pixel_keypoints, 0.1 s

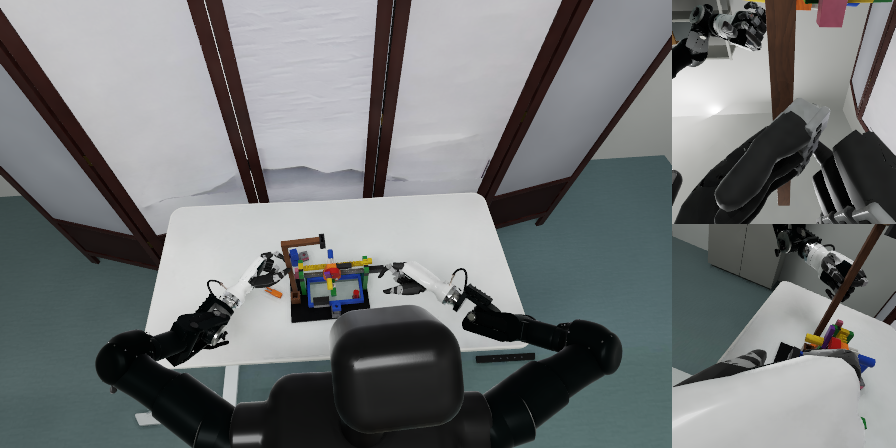R 124 160 1058, -92 35 17, -30 -92 26, 34, tips -18 137 186, -13 183 188, -25 143 149, -46 148 144, -68 151 138. L -128 113 1082, 95 -26 -16, -13 -82 56, 12, tips 45 122 189, 46 177 194, 49 130 149, 69 134 140, 89 138 129. Camera 1182, -1 -57 -82

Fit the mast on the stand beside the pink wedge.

R589567500551606499543573501t500500500i500500500 L414579507454559504453569510i500500500m500500500
